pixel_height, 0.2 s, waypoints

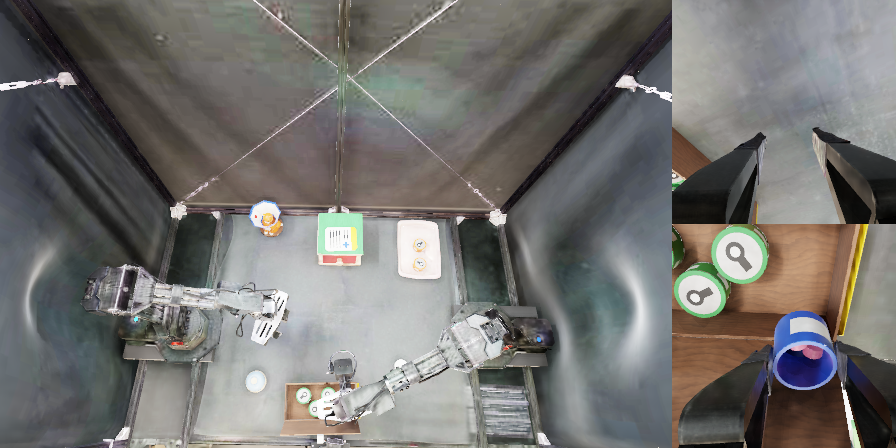R 43 1148 -5, 0 100 -1, 99 0 12, 35. L -146 1148 212, 16 99 -6, 38 -1 93, 29. Camera 1258, 1 90 43, 100 -1 0

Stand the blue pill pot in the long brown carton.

R343410098501510500489 L282327110500500500502
